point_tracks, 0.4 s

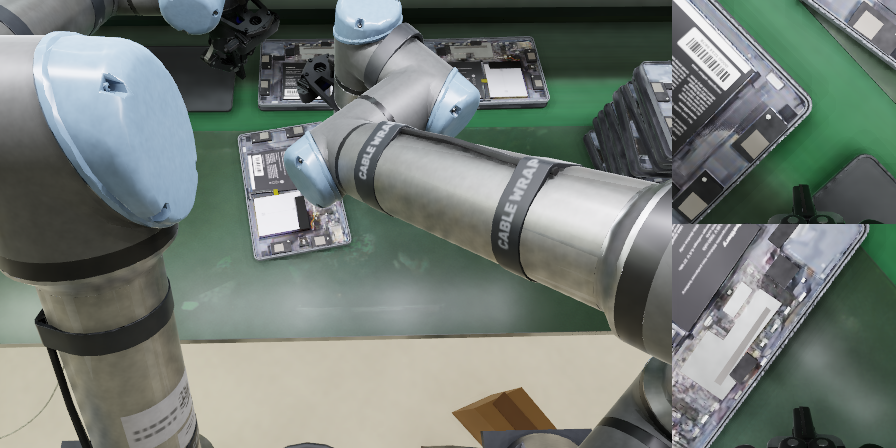R 34 -108 804, 0 41 91, 68 -67 31, 0. L -181 -288 883, -1 41 91, -68 67 -31, 0. Camera 747, 1 -41 -91
0: (359.0, 118.0, 0.695)
1: (351.7, 165.0, 0.801)
2: (359.5, 157.7, 0.807)
10: (227.2, 20.4, 0.774)
11: (236.1, 74.8, 0.880)
12: (244.0, 68.8, 0.886)

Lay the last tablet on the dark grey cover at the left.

0: (348.7, 135.9, 0.680)
1: (342.3, 181.0, 0.786)
2: (351.2, 174.3, 0.792)
10: (231.8, 25.0, 0.770)
11: (239.8, 78.8, 0.876)
12: (248.5, 73.3, 0.882)
